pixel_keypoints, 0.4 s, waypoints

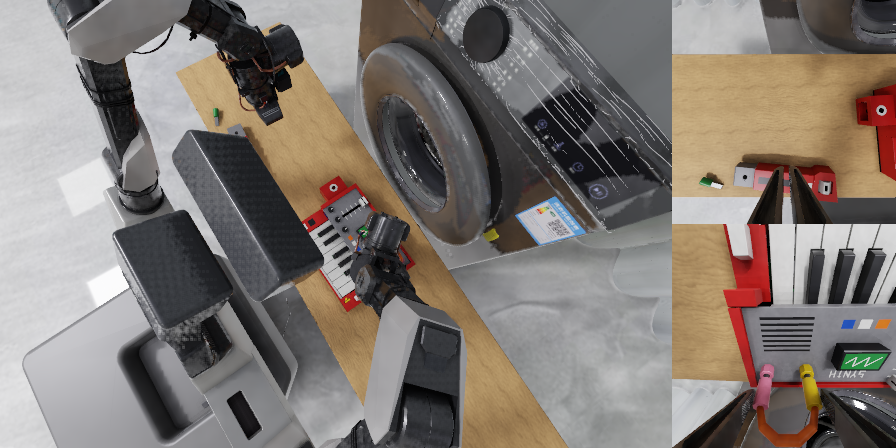R 130 65 732, 39 -7 92, -57 -80 19, 58. L -158 -243 752, 1 22 97, 51 84 -20, 0. Camera 1167, 0 -23 -97

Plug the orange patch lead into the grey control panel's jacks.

R542557511565560511548527508 L419293500434348500430338500
